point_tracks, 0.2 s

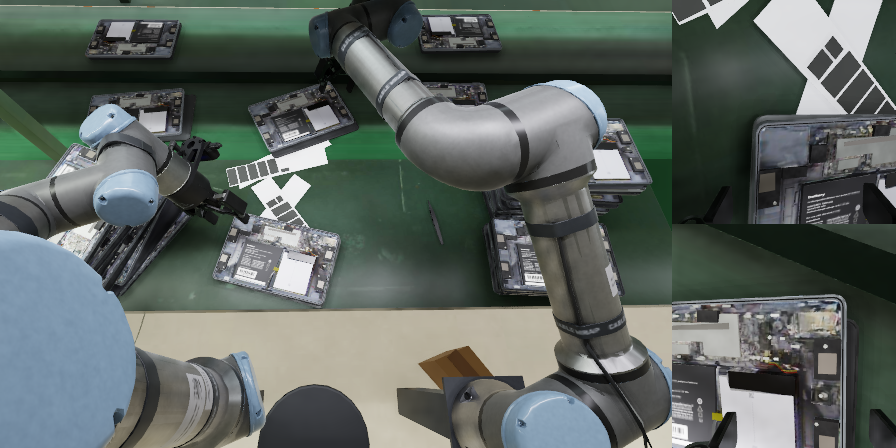R -3 -366 948, -32 53 79, 84 -22 49, 88. L -232 -7 766, 38 46 80, 90 0 -43, 88. Camera 767, 2 -41 -91
0: (350.1, 51.8, 0.853)
1: (317.9, 92.4, 0.921)
2: (350.7, 91.2, 0.974)
10: (193.8, 192.3, 0.670)
11: (251.3, 220.7, 0.743)
12: (214.1, 221.0, 0.789)

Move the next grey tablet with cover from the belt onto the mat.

0: (350.0, 51.9, 0.853)
1: (317.8, 92.4, 0.921)
2: (350.5, 91.2, 0.974)
10: (201.9, 147.0, 0.704)
11: (256.8, 170.9, 0.789)
12: (218.4, 180.8, 0.823)
